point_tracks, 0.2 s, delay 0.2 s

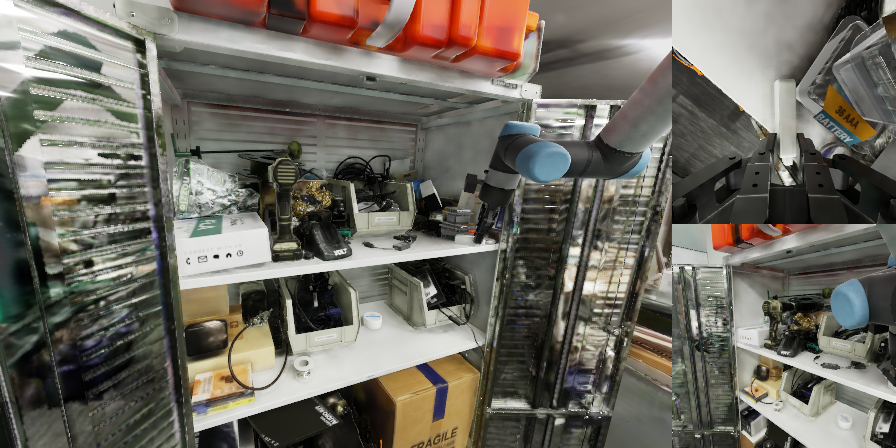R 406 33 768, -8 87 48, 42 -41 81, 17. Camera 527, 2 -98 -20
0: (494.4, 196.6, 0.710)
1: (479.3, 238.6, 0.753)
2: (479.2, 232.7, 0.783)

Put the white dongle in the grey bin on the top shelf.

0: (494.5, 191.6, 0.707)
1: (479.7, 233.2, 0.753)
2: (479.3, 230.2, 0.770)
